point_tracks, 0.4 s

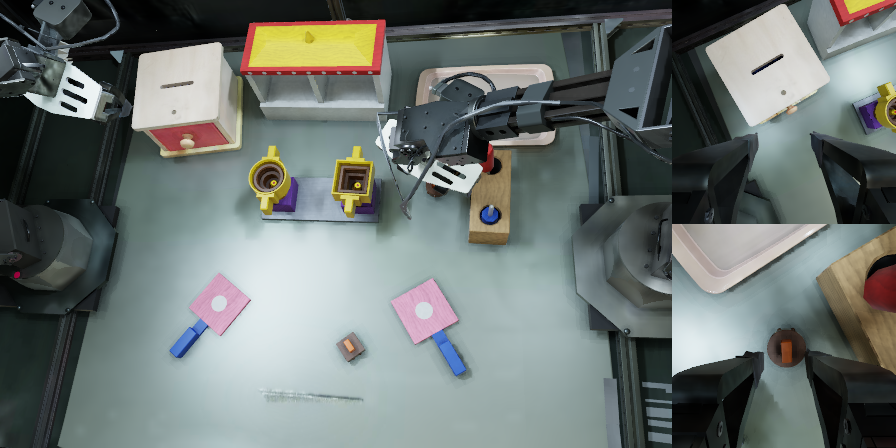R 152 -71 875, 29 16 94, 79 52 -33, 29. L -317 -172 801, 37 -6 93, 86 40 -32, 43. Camera 854, -18 -34 -92
0: (422.7, 156.9, 0.762)
1: (421.0, 170.1, 0.883)
2: (448.0, 185.7, 0.867)
10: (38.9, 88.3, 0.690)
11: (128.5, 109.9, 0.791)
12: (95.7, 95.2, 0.811)

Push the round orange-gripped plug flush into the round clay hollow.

0: (422.9, 162.1, 0.776)
1: (421.7, 174.5, 0.897)
2: (448.4, 190.0, 0.880)
10: (38.9, 88.3, 0.690)
11: (128.6, 109.8, 0.791)
12: (95.5, 95.1, 0.811)
